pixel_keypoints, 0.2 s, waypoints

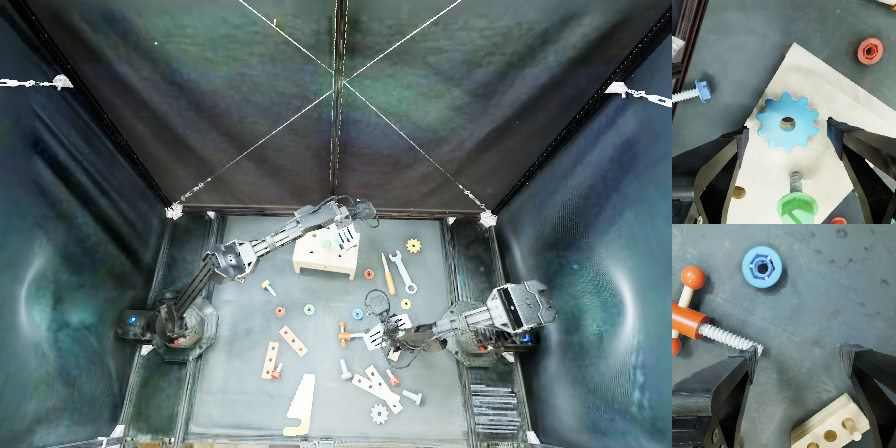R 131 334 1177, -24 9 97, 88 -39 26, 59. L 19 41 1192, 14 33 93, 45 82 -36, 59. Camera 1240, 3 -44 -90

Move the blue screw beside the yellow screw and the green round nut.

R555666500530663500551646500 L499489478510526478501490482
